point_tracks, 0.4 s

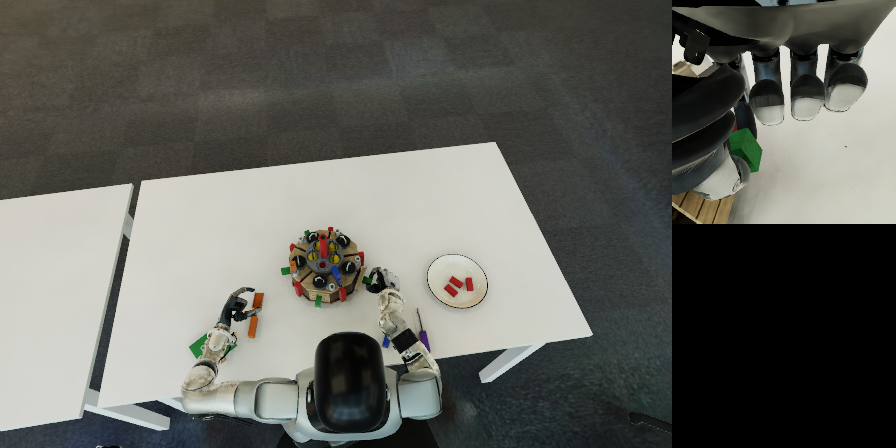R 101 177 1180, -55 27 79, -36 78 -51, 15, tips -10 -83 133, -12 -111 132, 2 -82 86, 16 -84 82, 28 -86 76. L -230 219 1093, 91 -30 28, -41 -73 55, 52, tips 13 65 139, 10 131 135, 17 82 84, 30 83 78, 44 87 71. Camera 1121, -2 -56 -83
0: (395.2, 275.7, 1.084)
1: (370.8, 277.2, 1.188)
2: (367.2, 286.9, 1.171)
3: (-0.010, -0.083, 0.133)
4: (-0.012, -0.111, 0.132)
5: (0.002, -0.082, 0.086)
6: (0.016, -0.084, 0.082)
7: (0.028, -0.086, 0.076)
10: (212.4, 316.9, 1.059)
11: (251.2, 290.7, 1.112)
12: (258.7, 312.1, 1.073)
13: (0.013, 0.065, 0.139)
14: (0.010, 0.131, 0.135)
15: (0.017, 0.082, 0.084)
16: (0.030, 0.083, 0.078)
17: (0.044, 0.087, 0.071)

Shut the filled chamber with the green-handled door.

0: (391.1, 278.3, 1.082)
1: (367.6, 280.8, 1.185)
2: (365.0, 286.2, 1.175)
4: (-0.012, -0.110, 0.132)
10: (212.4, 316.9, 1.059)
11: (251.0, 290.5, 1.113)
12: (258.7, 312.3, 1.072)
13: (0.013, 0.065, 0.138)
14: (0.010, 0.130, 0.135)
